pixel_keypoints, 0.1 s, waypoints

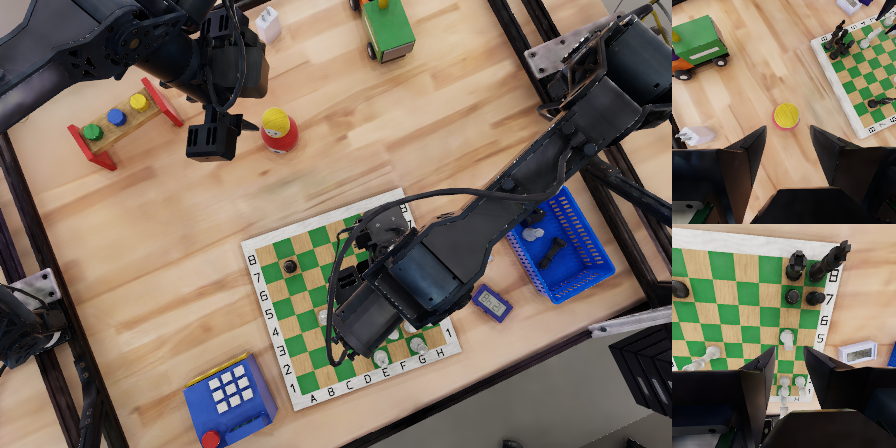R 85 69 628, 0 12 99, 92 -38 5, 31. L -116 -159 593, 42 14 90, -7 99 -12, 50. Camera 704, 0 -11 -99

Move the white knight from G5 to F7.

R571568521544580517572561517 L352267498413361499418293498
